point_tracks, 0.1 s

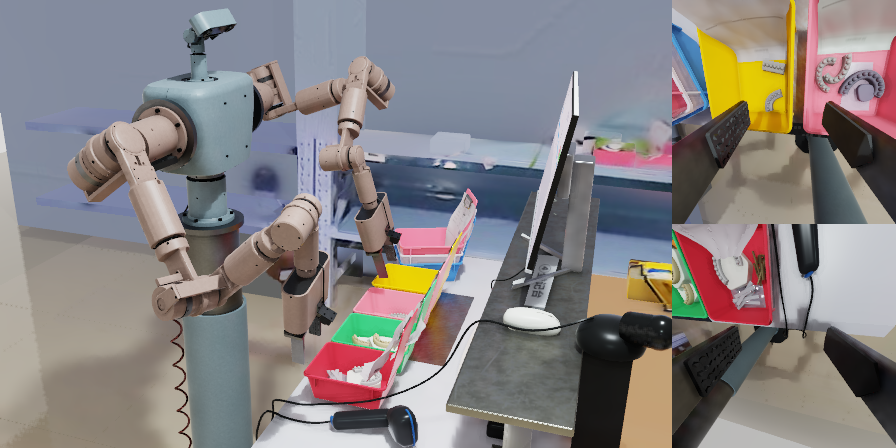R -59 243 1516, -2 83 55, -34 52 -79, 81. L 137 110 2002, 26 86 44, -34 51 -79, 72. Camera 924, 0 -94 -34
0: (306.5, 297.3, 1.450)
1: (315.9, 327.7, 1.556)
2: (297.3, 359.6, 1.476)
10: (376.4, 226.8, 1.949)
11: (382.0, 274.7, 1.965)
12: (391.9, 255.7, 2.038)

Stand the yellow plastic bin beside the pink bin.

0: (306.6, 297.3, 1.450)
1: (315.9, 327.6, 1.556)
2: (297.3, 359.7, 1.476)
10: (370.8, 212.7, 1.942)
11: (376.1, 262.0, 1.953)
12: (387.4, 241.9, 2.033)
